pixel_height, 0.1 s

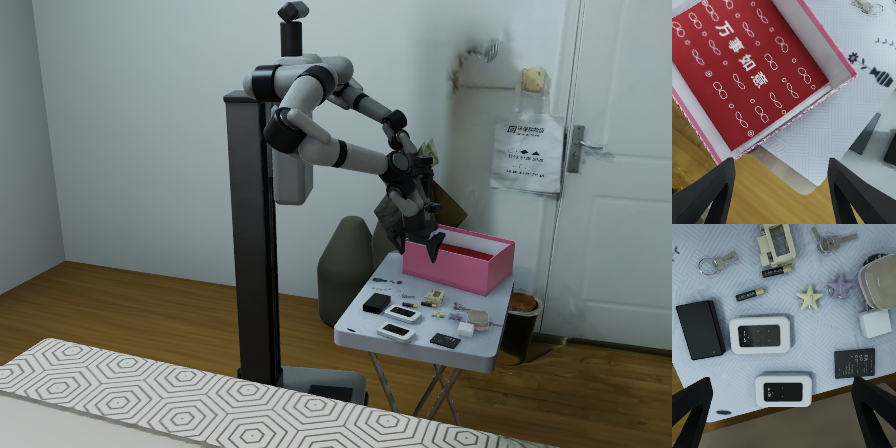R 210 645 1542, 15 97 21, 80 0 -59, 89. L 261 620 1964, 17 86 -48, -95 1 -33, 58. Base. Camera 837, 0 34 94, 100 0 0

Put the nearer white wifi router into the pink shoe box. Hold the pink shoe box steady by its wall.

R418254192500500500500 L418195217500500500501 B510499503
